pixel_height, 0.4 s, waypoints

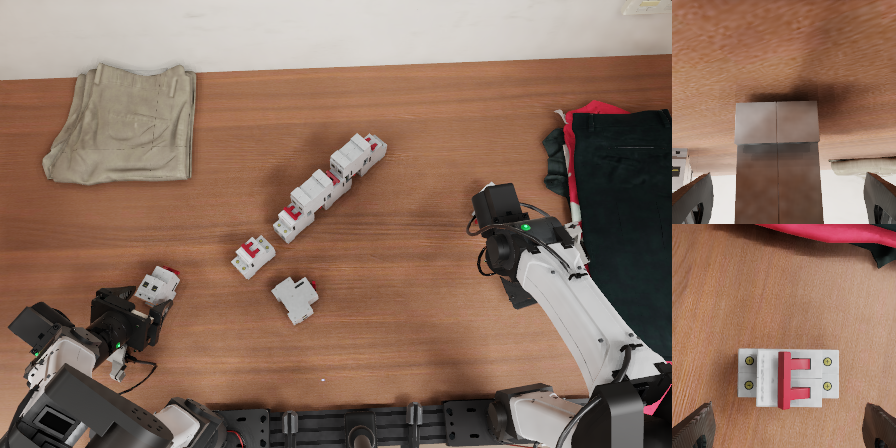R 316 799 219, 48 87 12, 25 -1 -97, 71. L -345 858 189, 25 70 67, -93 -2 37, 71. Camera 904, -1 93 36, 100 1 0

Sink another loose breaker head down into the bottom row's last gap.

R528272104500500500499 L152298047502501497499
